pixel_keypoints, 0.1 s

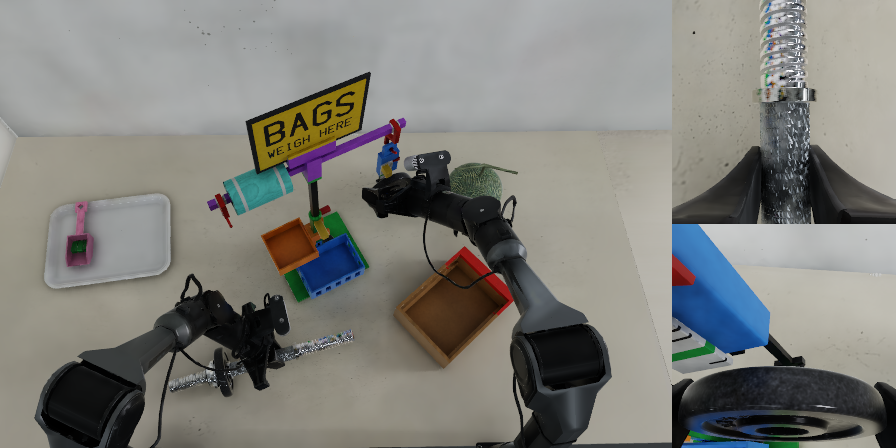R 100 -66 975, -59 -27 76, 81 -22 55, 96. L -114 250 979, 43 51 75, 24 73 -64, 25. Camera 1046, 0 -43 -90

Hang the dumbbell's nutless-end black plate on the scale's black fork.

R595464511534447522564438499 L404664500441704508439689492
